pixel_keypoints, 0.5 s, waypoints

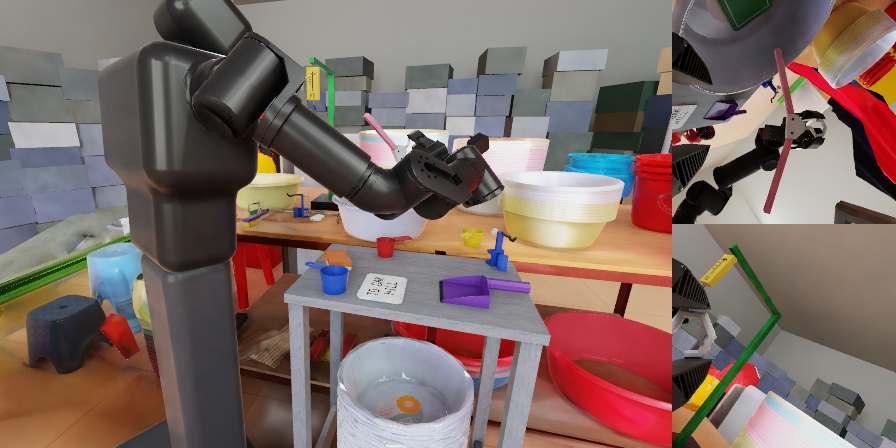R 236 -251 1009, -34 -58 74, 42 61 67, 42. L -65 -239 1151, 80 31 -51, -29 -56 -78, 51. Camera 360, 0 -96 -28

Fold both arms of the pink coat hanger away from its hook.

R592425518574387522575394495 L456387500477384496485410503
